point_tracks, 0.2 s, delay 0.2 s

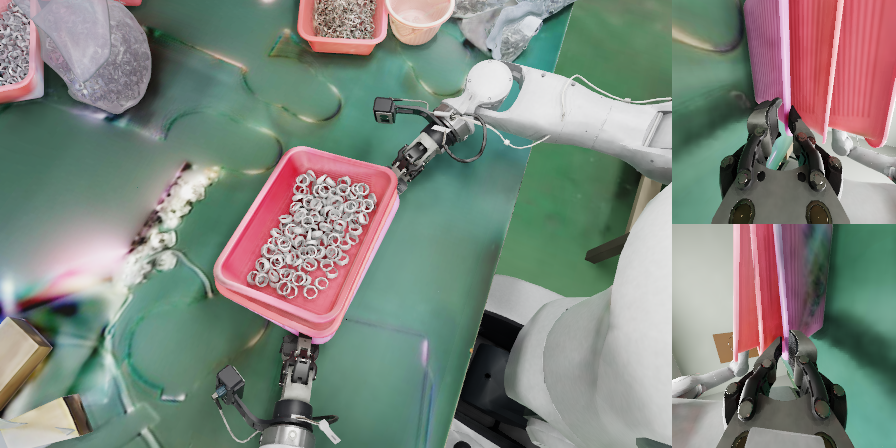R 93 -73 769, -73 68 9, 17 5 98, 8. L -54 186 682, 7 -71 70, 21 -67 -71, 8. Camera 793, 0 -32 -95
0: (434.0, 140.2, 0.758)
1: (385.2, 183.9, 0.756)
2: (386.0, 186.0, 0.783)
10: (293.3, 411.3, 0.598)
11: (304.8, 332.3, 0.672)
12: (302.2, 340.5, 0.692)

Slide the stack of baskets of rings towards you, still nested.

0: (444.0, 144.1, 0.751)
1: (397.2, 190.4, 0.749)
2: (397.2, 191.9, 0.769)
10: (315.3, 414.3, 0.592)
11: (323.3, 334.6, 0.666)
12: (321.1, 340.1, 0.680)
